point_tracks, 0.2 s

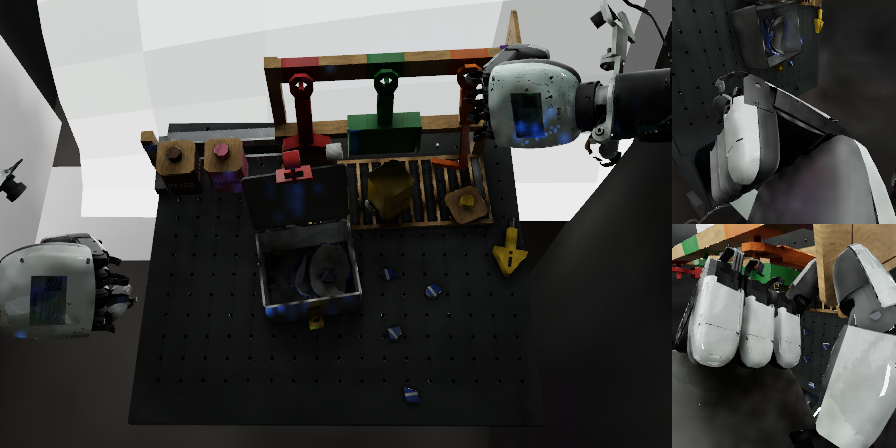R 221 -156 777, 13 19 97, 99 -9 -12, 7, tips 52 94 71, 53 63 75, 28 80 14, 41 79 -2, 54 79 -14. L -284 73 740, 0 45 89, 100 -1 0, 67, tips 37 -121 76, 37 -28 80, 23 -73 15, 37 -72 0, 53 -72 -12. Camera 851, -2 -43 -90
0: (541.0, 45.4, 0.660)
1: (512.2, 92.5, 0.778)
2: (535.7, 89.9, 0.775)
3: (0.052, 0.094, 0.071)
4: (0.053, 0.063, 0.075)
5: (0.028, 0.080, 0.014)
6: (0.041, 0.079, -0.002)
7: (0.054, 0.079, -0.014)
10: (40.2, 244.1, 0.633)
11: (122.0, 288.9, 0.740)
12: (44.5, 289.6, 0.740)
13: (0.037, -0.121, 0.076)
14: (0.037, -0.028, 0.080)
15: (0.023, -0.073, 0.015)
16: (0.037, -0.072, 0.000)
17: (0.053, -0.072, -0.012)

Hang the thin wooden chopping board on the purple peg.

0: (541.5, 45.4, 0.660)
1: (502.7, 93.6, 0.780)
2: (545.9, 89.0, 0.774)
3: (0.052, 0.101, 0.073)
4: (0.053, 0.057, 0.077)
10: (36.3, 242.0, 0.629)
11: (122.8, 285.0, 0.737)
12: (40.3, 286.0, 0.738)
13: (0.037, -0.120, 0.076)
14: (0.037, -0.029, 0.080)
